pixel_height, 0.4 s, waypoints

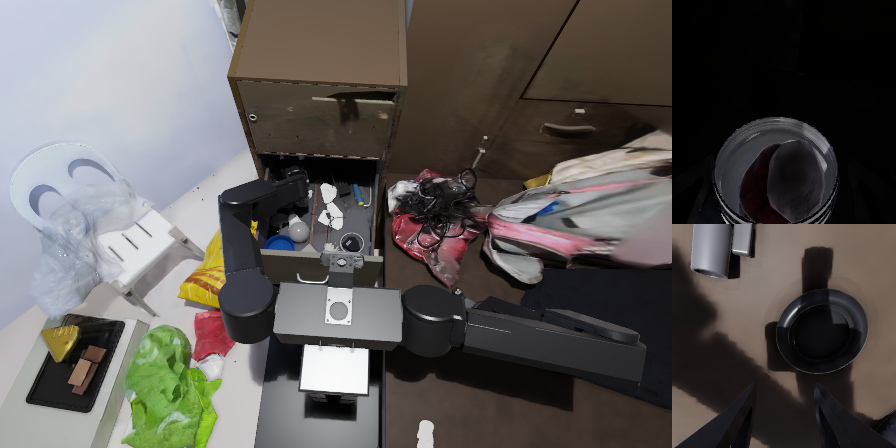R 438 1199 261, 0 100 1, 80 0 59, 43. L -160 1140 893, -20 21 96, 98 -2 21, 99. Camera 1278, 1 89 46, 100 -1 0

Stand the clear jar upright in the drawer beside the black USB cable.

R469323079500500500501 L292154132500500502499
